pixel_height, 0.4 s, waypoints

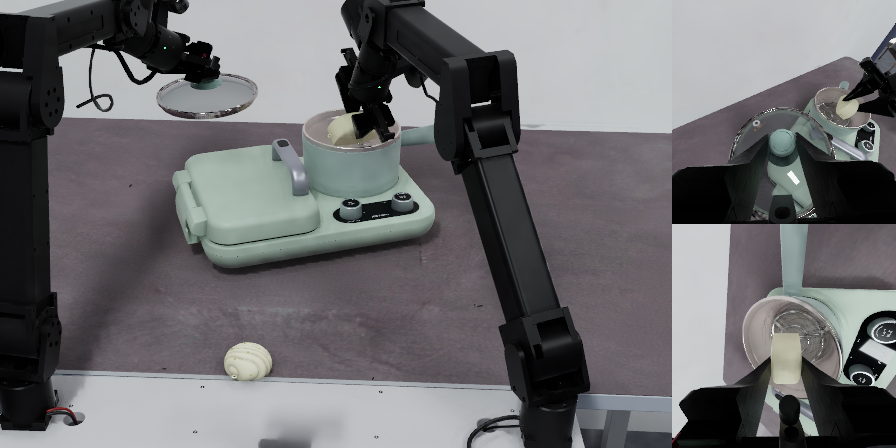R 30 595 1347, -19 87 46, 32 50 -81, 35. L -201 513 1360, 49 58 65, 80 -1 -60, 35. Camera 752, 0 50 87, 100 0 0

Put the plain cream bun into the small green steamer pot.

R355137133496500499499 L204071239500500500465
